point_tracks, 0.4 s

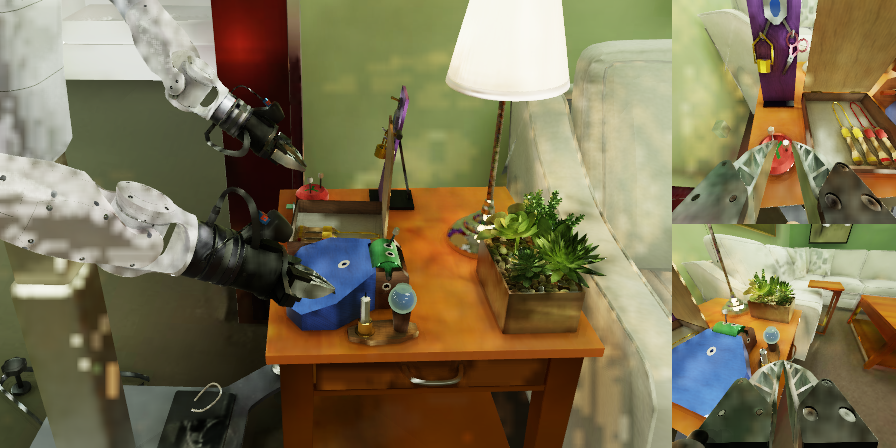R -19 99 937, 81 30 50, 33 47 -82, 7. L -81 -131 1441, 79 55 28, -3 48 -87, 19. Camera 681, 0 -87 -49
0: (250.8, 270.1, 0.877)
1: (320.4, 286.9, 0.948)
2: (326.2, 297.1, 0.926)
10: (255.6, 133.7, 1.408)
11: (298.9, 169.0, 1.424)
12: (300.3, 162.0, 1.458)

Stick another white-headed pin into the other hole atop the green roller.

0: (250.7, 270.2, 0.878)
1: (320.3, 286.9, 0.948)
2: (326.1, 297.1, 0.926)
10: (254.7, 134.0, 1.409)
11: (297.9, 169.3, 1.425)
12: (299.3, 162.5, 1.459)
